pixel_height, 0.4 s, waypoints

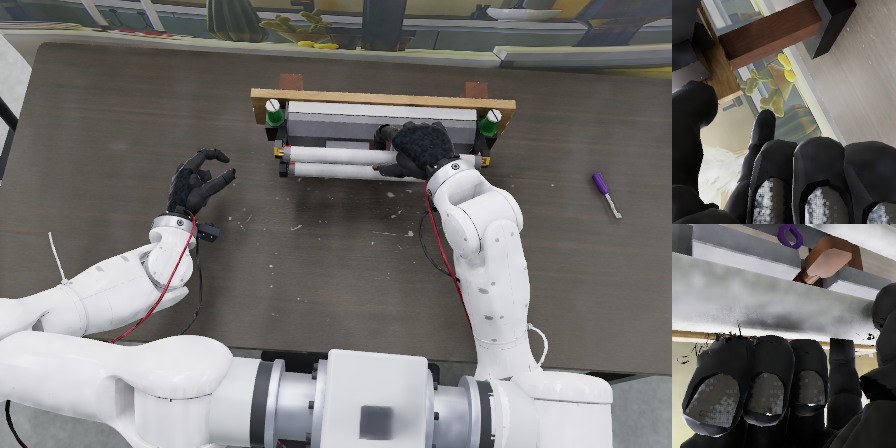R 92 957 471, -70 71 6, 1 9 -100, 21, tips 7 -139 201, 6 -166 193, 2 -128 109, 15 -127 98, 24 -125 89. L -191 1071 501, 88 -9 47, -39 42 82, 33, tips -18 137 193, -9 175 188, -18 123 105, -6 123 92, 0 126 80. Camera 1253, 1 94 34, 100 -1 0

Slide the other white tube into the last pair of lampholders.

R382155290499500500479t500499500r500500500 L229169182500500500503t501500500i500500500r500500500
